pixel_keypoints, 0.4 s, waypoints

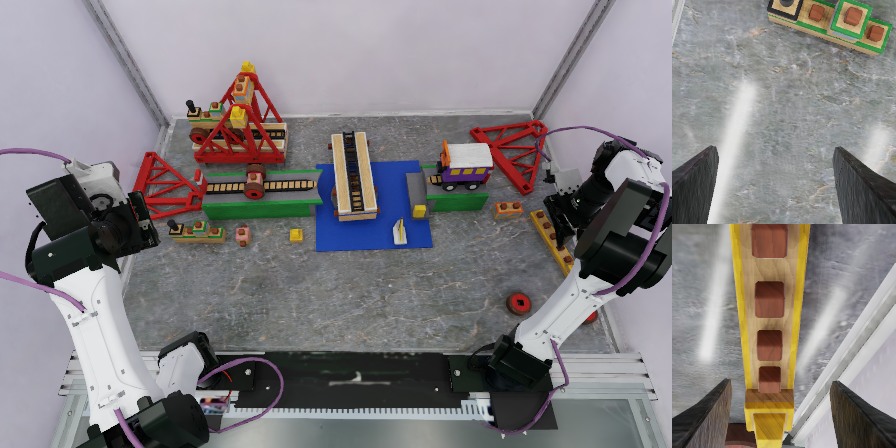R 546 33 871, 4 47 88, 97 -23 8, 48. L -379 21 713, -18 -24 95, 96 -26 12, 55. Camera 850, -3 -49 -87

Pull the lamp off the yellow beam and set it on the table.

R752494530713536525735527525 L280546500325508500282524499
